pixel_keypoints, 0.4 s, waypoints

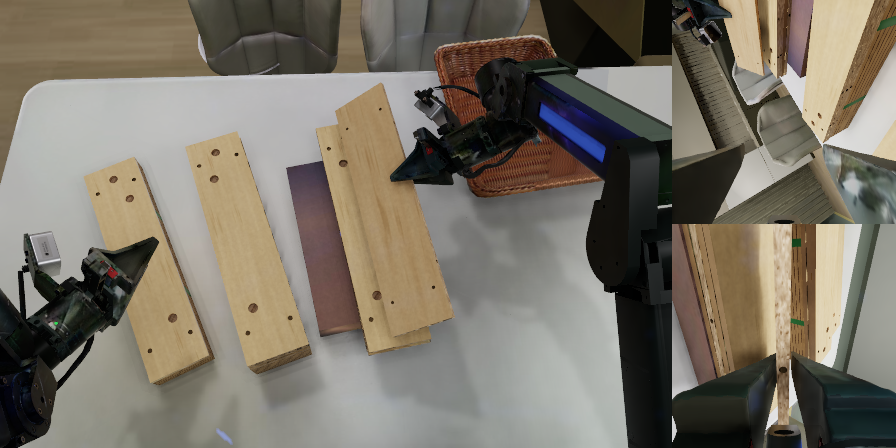R 93 -67 725, -80 35 49, -58 -22 -79, 8. L -237 42 611, 48 -57 67, -47 47 74, 66. Camera 800, 0 -39 -92

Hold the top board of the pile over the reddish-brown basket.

R742335522652347500651335507 L229653500304572503318526497
